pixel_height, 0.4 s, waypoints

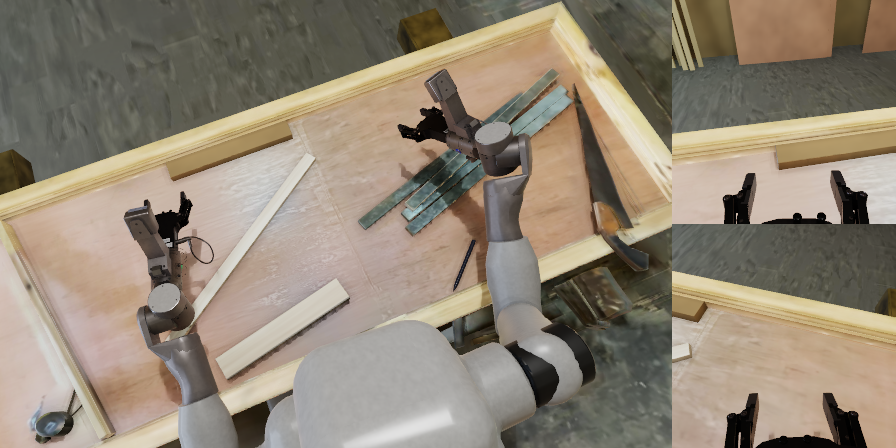R 178 952 587, -49 62 61, 78 0 62, 61. L -369 956 388, -21 27 94, 97 -3 23, 70. Camera 1124, 0 94 33, 100 0 0

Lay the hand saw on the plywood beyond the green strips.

R473147160487500488499
